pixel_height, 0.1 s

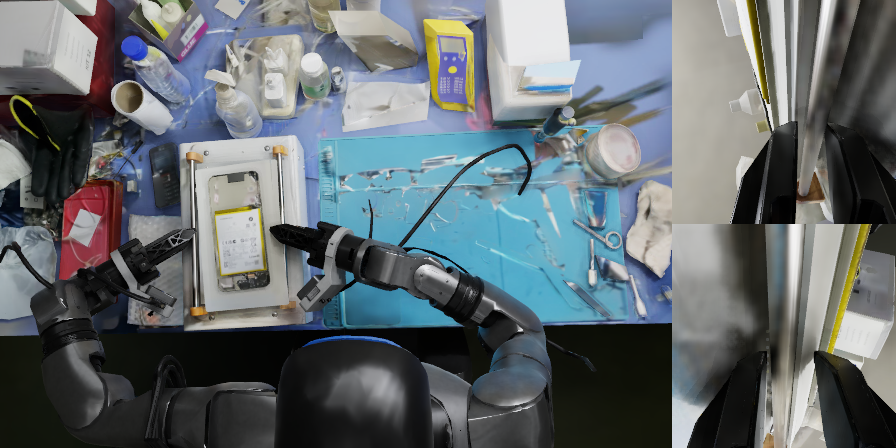R -139 735 70, -90 33 30, -34 -94 -1, 19. L -274 734 67, 79 30 53, -34 94 -3, 12. Camera 847, -8 99 11, 100 8 0

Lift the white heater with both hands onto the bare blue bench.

R282232112500500500513 L188235116500500501507
